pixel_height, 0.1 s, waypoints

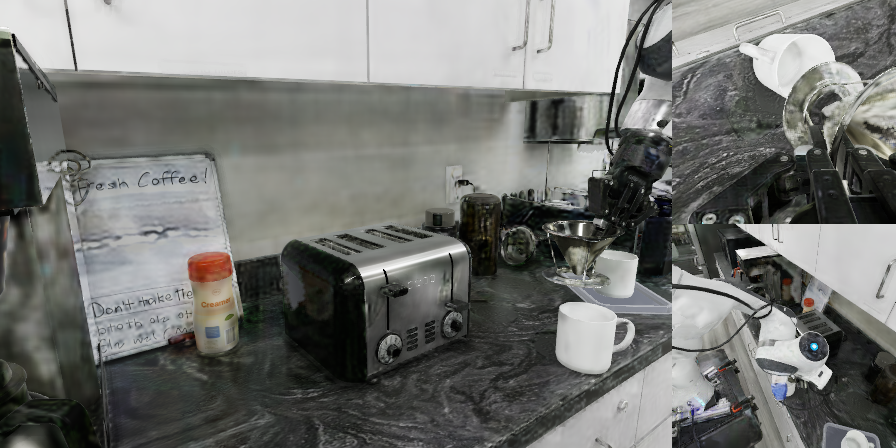R 426 179 642, -41 91 -10, -88 -42 -21, 12. Camera 375, -1 21 98, 100 3 0

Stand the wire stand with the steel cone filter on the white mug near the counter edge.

R609252179499486501488
